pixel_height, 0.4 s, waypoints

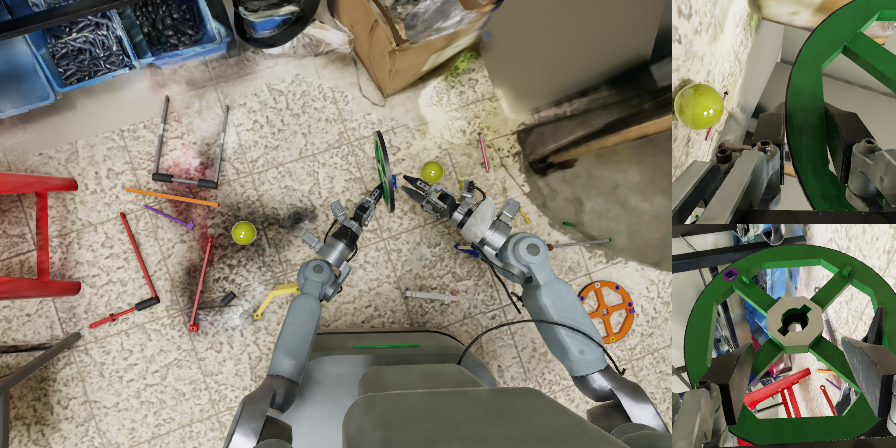R 238 844 134, -79 29 55, 18 95 -24, 59. L 206 943 142, 59 10 80, -18 -95 25, 23. Camera 1105, 9 100 5, 100 -9 0

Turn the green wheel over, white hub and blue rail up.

R387172247500500500499 L383186162500500500477
